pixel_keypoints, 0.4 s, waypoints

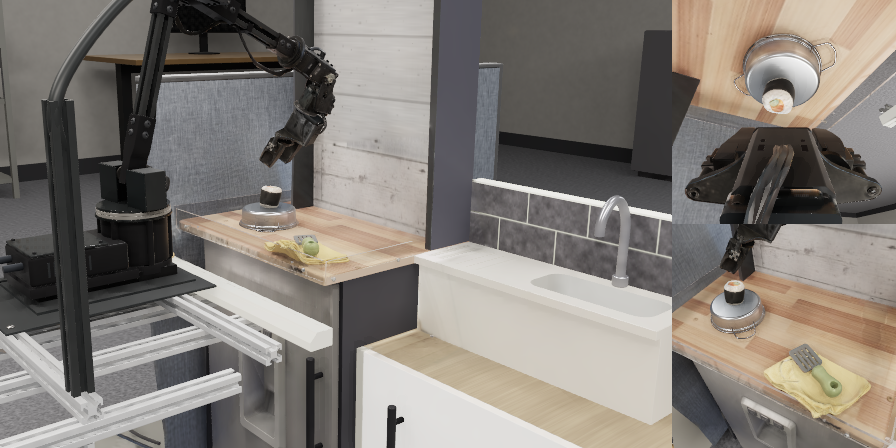R -96 -106 1271, -49 77 42, -43 20 -88, 46. Camera 322, 1 -97 -25

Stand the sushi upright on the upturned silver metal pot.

R473303501449393499431401503
